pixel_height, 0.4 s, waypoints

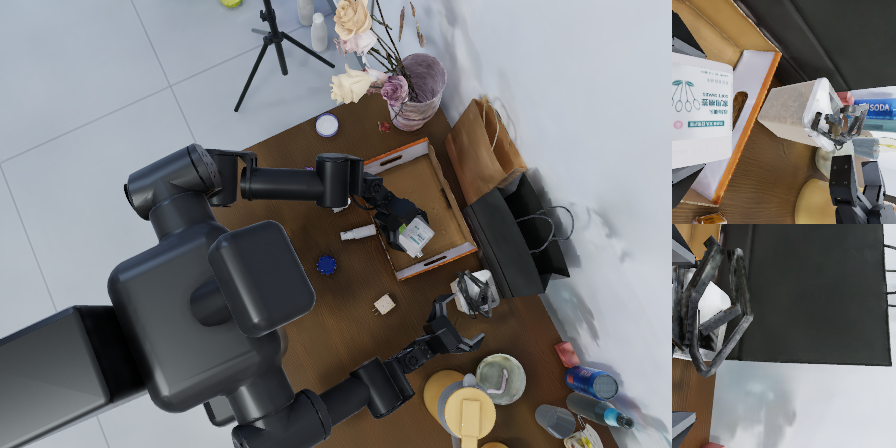R 305 1325 -3, 80 26 54, 56 0 -83, 107. L 178 1382 185, 61 59 -53, -66 0 -76, 80. Camera 1488, -2 99 16, 100 2 0

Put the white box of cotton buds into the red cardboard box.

R472311163500500500499 L432232073500488499459
